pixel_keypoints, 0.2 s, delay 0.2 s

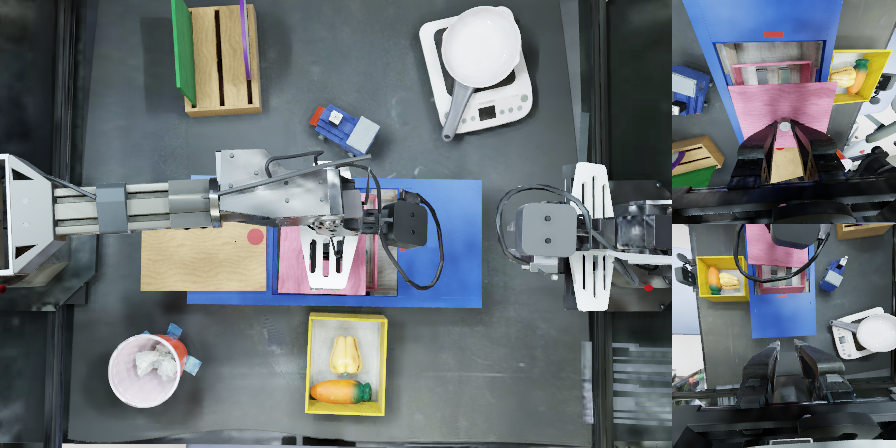R 215 19 626, -48 5 88, 3 -100 8, 21. L -17 22 703, -1 22 98, -2 98 -22, 15. Camera 848, 1 -6 -100

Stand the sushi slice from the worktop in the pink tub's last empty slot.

R767520509676547509676502509 L503489532502532529502511524
